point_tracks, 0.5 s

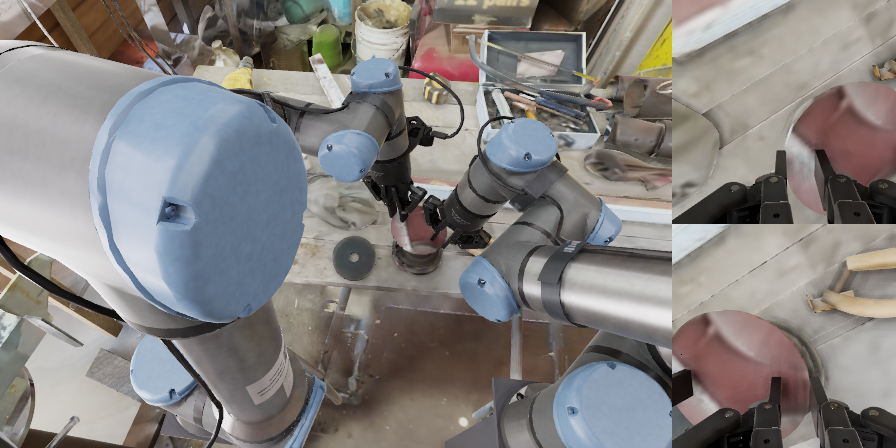R 207 28 794, -11 43 90, 79 59 -18, 21. L 128 -22 829, 23 64 73, 76 35 -55, 21. Camera 764, -6 -55 -83
0: (466.0, 210.6, 0.686)
1: (432.7, 232.2, 0.798)
2: (450.2, 244.7, 0.790)
10: (390.8, 169.8, 0.741)
11: (407.0, 216.6, 0.818)
12: (390.1, 209.8, 0.840)

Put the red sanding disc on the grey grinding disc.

0: (464.6, 226.4, 0.698)
1: (431.8, 245.3, 0.809)
2: (448.9, 257.7, 0.802)
10: (391.7, 186.2, 0.753)
11: (407.9, 230.8, 0.829)
12: (391.2, 223.8, 0.852)
